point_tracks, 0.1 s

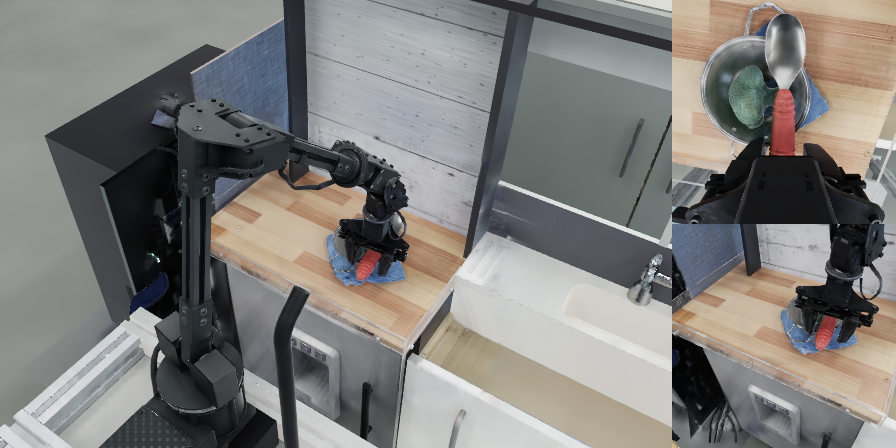R 47 50 918, -6 69 72, 90 35 -26, 35. Camera 708, 0 -74 -67
0: (378.7, 198.8, 0.832)
1: (351.7, 252.5, 0.925)
2: (387.2, 266.7, 0.911)

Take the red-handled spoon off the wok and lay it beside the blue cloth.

0: (378.7, 198.8, 0.832)
1: (352.9, 252.9, 0.925)
2: (386.2, 266.2, 0.912)
